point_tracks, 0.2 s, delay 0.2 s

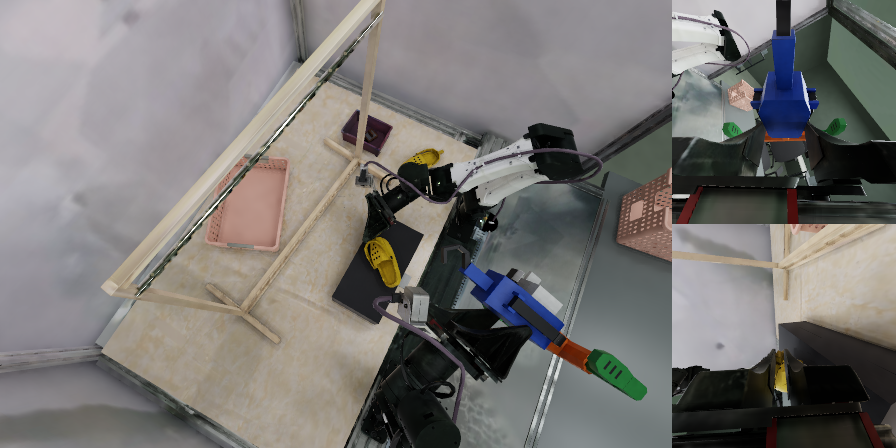R 79 31 882, -82 56 11, 16 4 99, 14. L 246 143 492, 71 -71 1, 12 10 -99, 62. Camera 1007, 0 -31 -95
0: (404.7, 210.2, 0.869)
1: (365.7, 235.8, 0.865)
2: (366.5, 235.8, 0.898)
10: (446.1, 379.9, 0.490)
11: (522.2, 333.6, 0.451)
12: (487.9, 311.6, 0.532)

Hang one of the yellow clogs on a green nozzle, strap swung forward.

0: (405.8, 212.7, 0.875)
1: (368.5, 239.8, 0.881)
2: (369.5, 240.1, 0.901)
10: (446.0, 379.8, 0.490)
11: (512.6, 327.3, 0.471)
12: (495.2, 316.3, 0.512)
